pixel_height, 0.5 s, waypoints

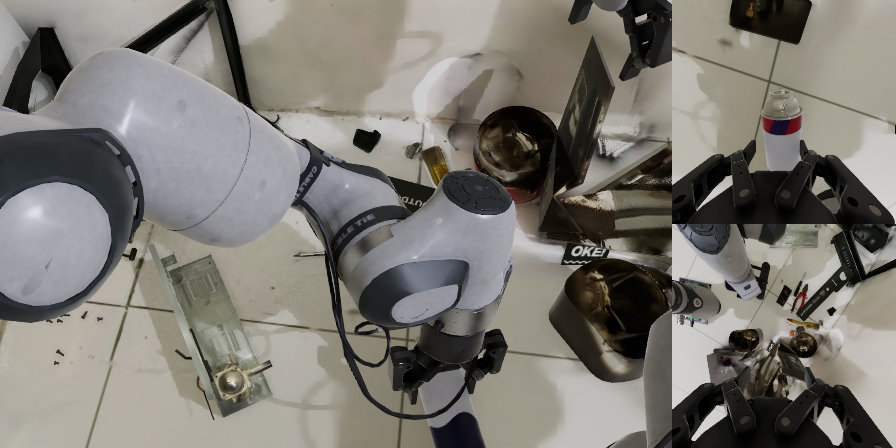R 287 586 579, -1 100 0, -43 0 90, 89. L 135 929 314, 0 97 -23, 98 5 19, 74. Camera 976, 0 85 52, 100 0 0

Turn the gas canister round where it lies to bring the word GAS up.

L445393040489497539501
